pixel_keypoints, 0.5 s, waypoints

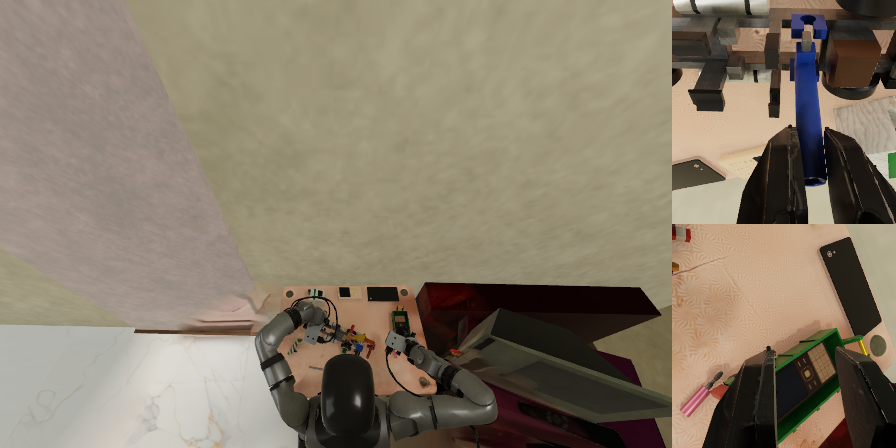R 219 408 976, -32 -6 95, 42 -90 9, 28. L -53 376 1038, 10 40 91, -92 -31 24, 12. Camera 1145, 2 -64 -77

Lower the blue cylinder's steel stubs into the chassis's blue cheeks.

R578688500555675499562653500 L482639509484641507489644510
